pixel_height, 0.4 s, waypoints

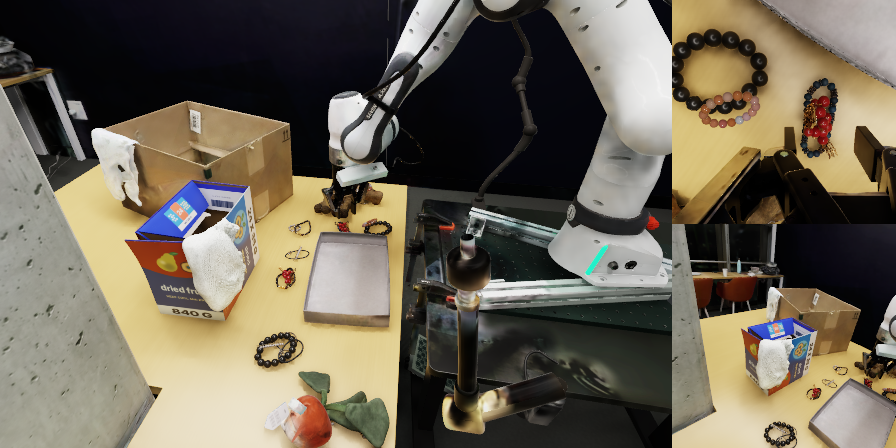R 29 611 941, 2 100 -1, -90 1 -43, 48. Camera 683, 0 57 82, 100 0 0

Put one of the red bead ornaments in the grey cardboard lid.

R345226022501500501500
